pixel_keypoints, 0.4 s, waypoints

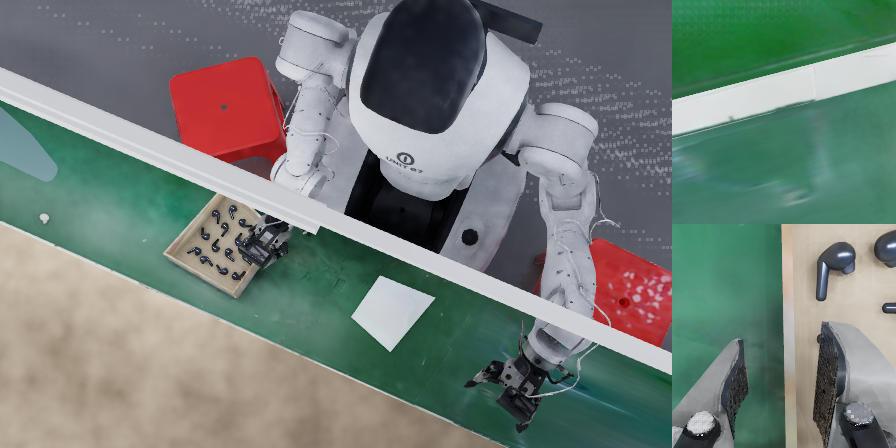R -174 84 1894, -39 75 53, -82 -55 17, 31. L 315 373 1689, -51 76 41, -79 -60 14, 120. Camera 1905, 0 -24 -97

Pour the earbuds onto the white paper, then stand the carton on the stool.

R442496500428559502420551499
